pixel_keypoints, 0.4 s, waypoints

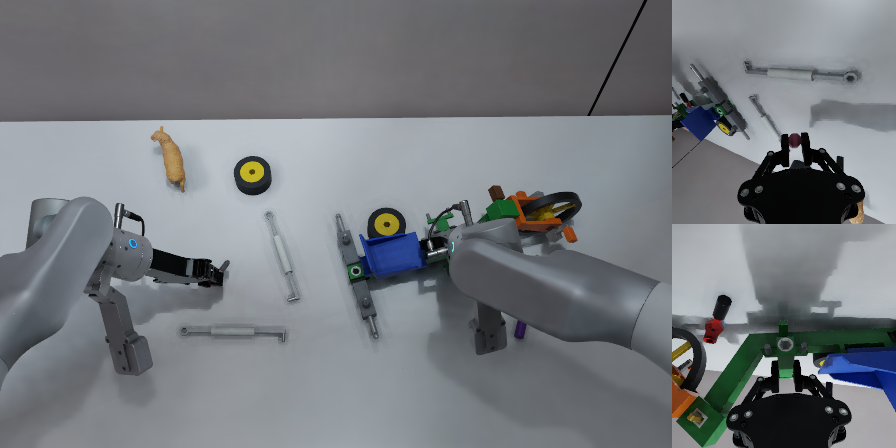R 156 16 1097, -6 -8 99, -96 28 -4, 16. L -172 74 1060, 52 24 82, -85 10 51, 14. Camera 1052, 0 -44 -90

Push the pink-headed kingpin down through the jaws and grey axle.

R630531501618515501604520501 L328547504387580495399573503
